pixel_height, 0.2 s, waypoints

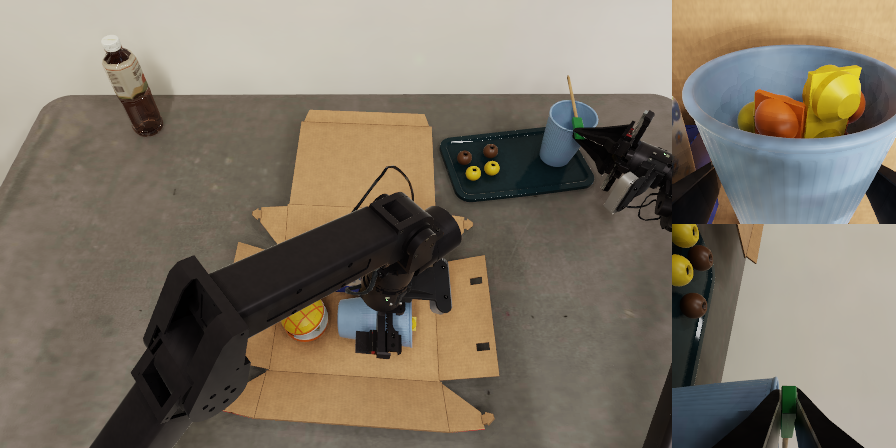R 406 596 599, -75 5 65, -4 -100 3, 8. L 43 681 302, -11 99 1, -5 0 -100, 80. Camera 718, -1 82 57, 100 1 0

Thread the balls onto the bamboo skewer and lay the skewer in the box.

R588115163501500499492 L371318040500499499505
